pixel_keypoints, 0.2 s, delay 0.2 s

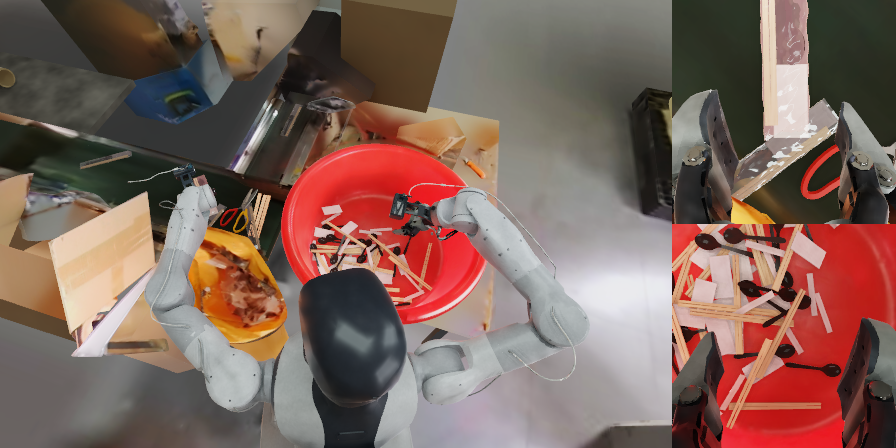R 191 -10 1090, -61 9 78, 27 -91 32, 75. L -501 -108 1322, -30 -16 94, 89 -39 22, 65. Camera 1257, 0 -50 -87

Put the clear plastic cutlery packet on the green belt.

R593489500558518499565473501 L363455475378444478353458476
